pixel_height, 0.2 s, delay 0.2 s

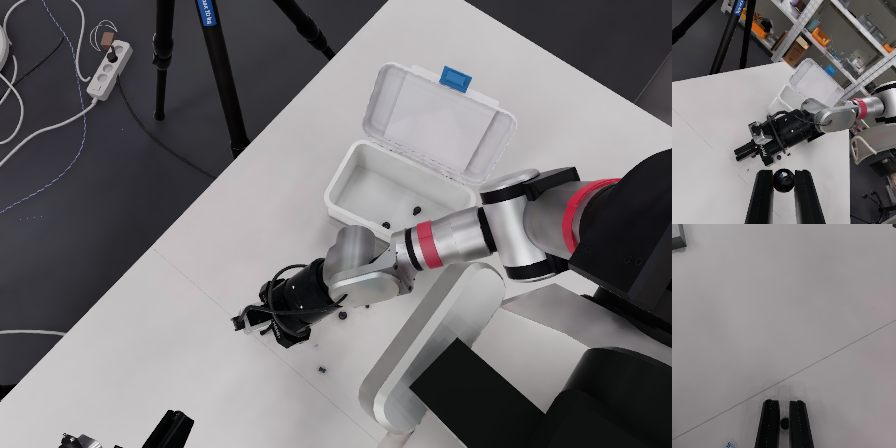R -127 917 101, -65 71 -29, -40 0 92, 6. L -200 668 -52, 36 30 88, 79 -61 -11, 14. Camera 940, 0 95 31, 100 0 0

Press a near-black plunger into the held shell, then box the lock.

R266324035500500500494 L178425272500500500486
